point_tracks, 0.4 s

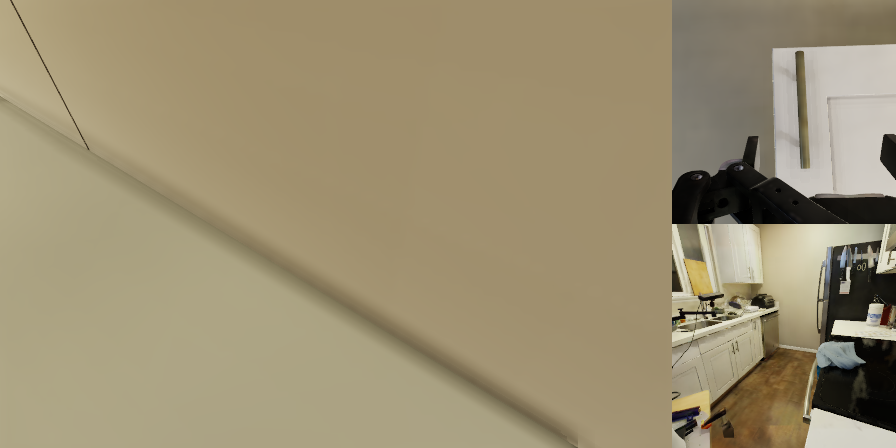R -704 -179 946, -53 82 -21, 79 39 -48, 88. Camera 1119, 0 -75 -66
0: (102.2, 122.7, 0.970)
1: (63.6, 151.0, 0.971)
2: (81.0, 163.2, 0.920)

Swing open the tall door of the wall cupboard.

0: (99.9, 121.2, 0.964)
1: (60.3, 149.1, 0.963)
2: (78.3, 161.9, 0.914)
